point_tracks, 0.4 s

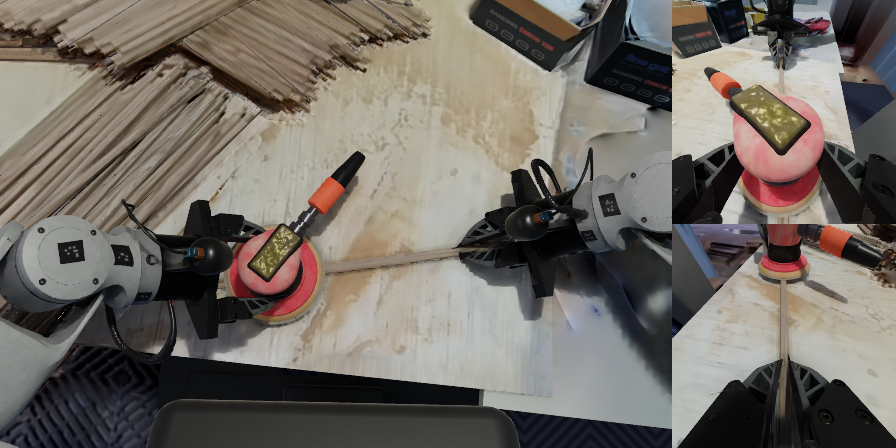R 157 33 816, -70 24 67, -13 -97 22, 11. L -70 52 770, 75 5 66, 12 97 -21, 64. Camera 815, 0 -21 -98
0: (550.8, 227.5, 0.736)
1: (464.1, 262.8, 0.813)
2: (459.8, 238.6, 0.820)
10: (184.2, 267.4, 0.691)
11: (280.0, 303.6, 0.761)
12: (272.9, 233.4, 0.779)

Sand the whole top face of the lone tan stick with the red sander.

0: (550.8, 227.4, 0.736)
1: (463.4, 258.5, 0.814)
2: (460.7, 242.8, 0.818)
10: (155.3, 270.8, 0.692)
11: (251.1, 289.7, 0.768)
12: (247.8, 253.9, 0.777)
